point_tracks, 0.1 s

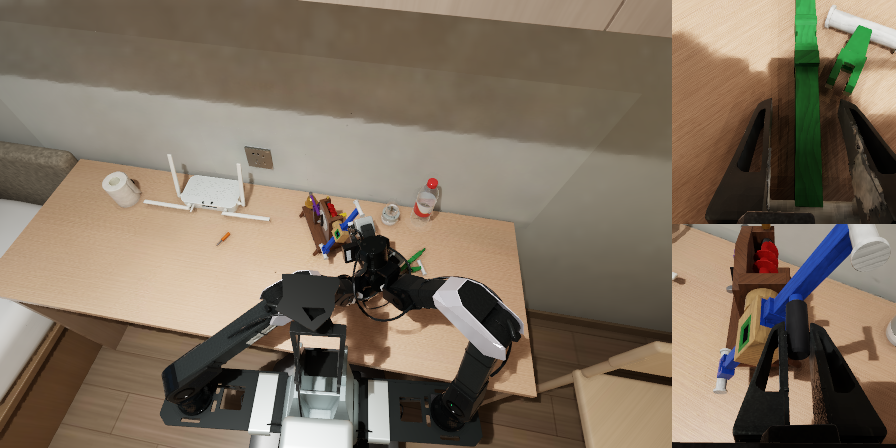R 48 22 932, -30 -56 78, 95 -26 18, 12. L 194 144 1082, 65 -20 73, 65 64 -41, 38. Camera 989, 2 -56 -83
0: (370.7, 260.7, 0.839)
1: (348.2, 233.7, 0.929)
2: (359.5, 230.5, 0.935)
10: (376.8, 282.9, 0.994)
11: (405.5, 276.8, 1.070)
12: (392.0, 263.9, 1.094)

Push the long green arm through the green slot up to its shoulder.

0: (369.6, 260.9, 0.836)
1: (349.1, 233.5, 0.928)
2: (356.1, 231.5, 0.932)
10: (376.8, 283.1, 0.995)
11: (405.4, 277.0, 1.071)
12: (392.1, 264.3, 1.094)
